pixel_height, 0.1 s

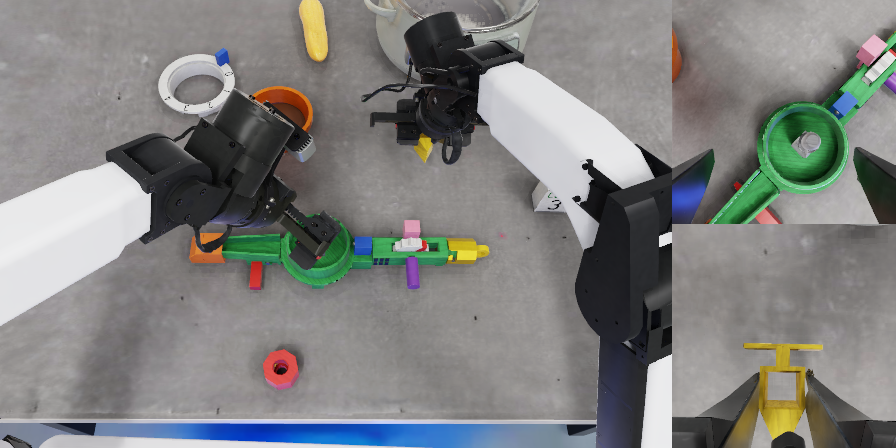R 136 638 477, -2 92 39, 100 2 -1, 25. L -39 572 319, 36 85 38, 72 0 -69, 87. Camera 706, 1 89 46, 100 -2 0

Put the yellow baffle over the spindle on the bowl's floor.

R423134076501492496475 L286190154502501499501
